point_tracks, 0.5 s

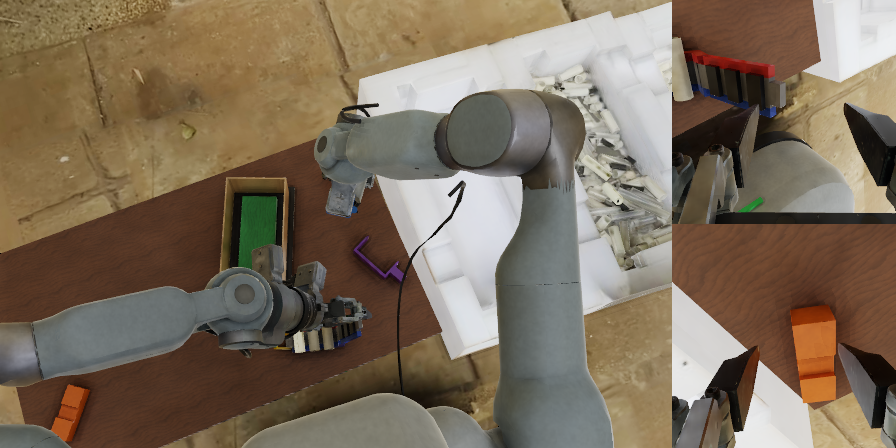R 24 -89 1299, 1 6 100, -98 -22 3, 53. L 31 162 1106, 55 19 81, 82 -27 -50, 56. Camera 1447, 0 -30 -95
0: (348.4, 171.0, 1.179)
1: (366.1, 183.5, 1.298)
2: (330.3, 175.7, 1.300)
10: (313.4, 313.1, 1.008)
11: (373.2, 314.1, 1.087)
12: (335.8, 322.8, 1.125)

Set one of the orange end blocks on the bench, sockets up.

0: (342.2, 166.0, 1.184)
1: (361.3, 176.9, 1.303)
2: (325.7, 171.7, 1.305)
10: (313.6, 313.3, 1.008)
11: (373.2, 314.4, 1.087)
12: (336.1, 322.9, 1.125)
